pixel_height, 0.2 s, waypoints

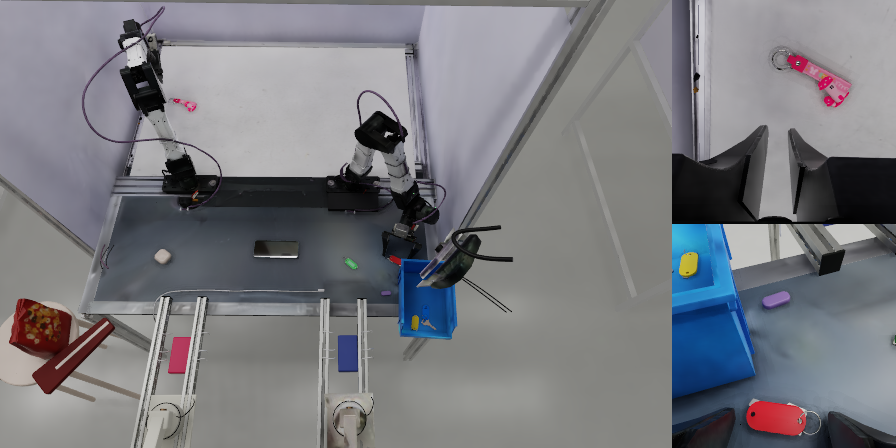R 203 1386 573, -33 46 -82, -93 0 37, 74. L -693 1250 1262, -7 91 41, 98 0 18, 16. Camera 1406, 0 89 45, 100 0 0

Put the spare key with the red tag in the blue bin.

R397258013503499500458 L158080156500500500501
